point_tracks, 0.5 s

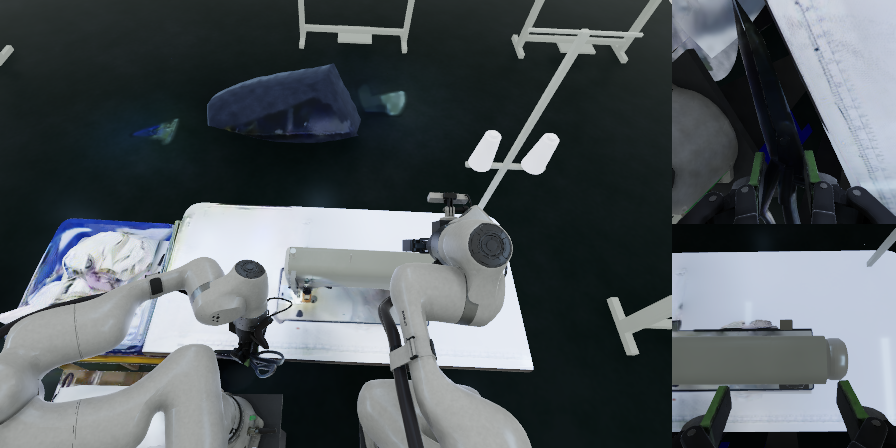R 228 54 920, -3 6 100, 100 2 3, 90. L -244 376 1080, -13 80 59, 44 -48 76, 37. Camera 1197, 2 -54 -84
0: (445.4, 245.9, 0.800)
1: (407.2, 245.8, 0.919)
2: (452.4, 246.4, 0.921)
10: (250.3, 329.1, 1.010)
11: (256.2, 348.6, 1.102)
12: (244.0, 363.6, 1.058)

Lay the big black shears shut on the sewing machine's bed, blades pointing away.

10: (280.3, 338.4, 0.991)
11: (276.8, 355.7, 1.081)
12: (270.8, 359.4, 1.069)
